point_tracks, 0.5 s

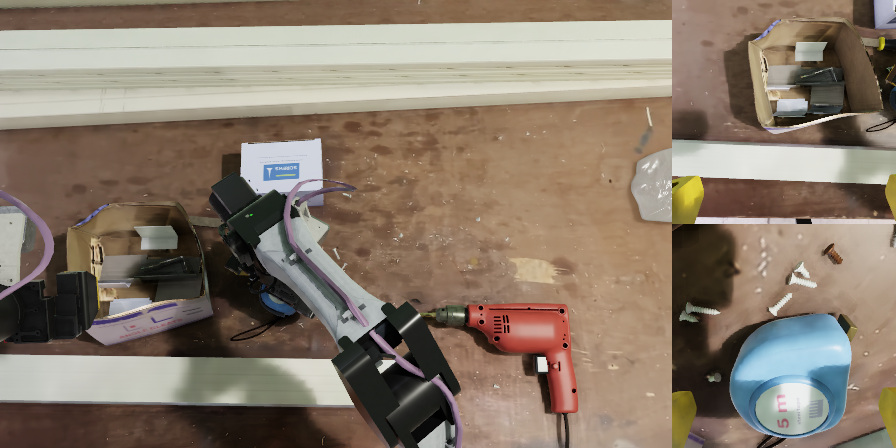R -82 91 980, 1 37 93, 86 47 -20, 94. L -327 75 708, 0 -10 100, 100 -4 0, 94. Camera 995, 0 -36 -93
0: (273.7, 258.7, 0.868)
1: (249.8, 266.0, 0.991)
2: (313.9, 303.2, 0.968)
10: (-25.3, 319.8, 0.588)
11: (87.8, 291.0, 0.708)
12: (-17.5, 294.8, 0.707)

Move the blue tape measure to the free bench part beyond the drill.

0: (277.3, 262.5, 0.889)
1: (253.2, 269.2, 1.011)
2: (316.1, 305.7, 0.989)
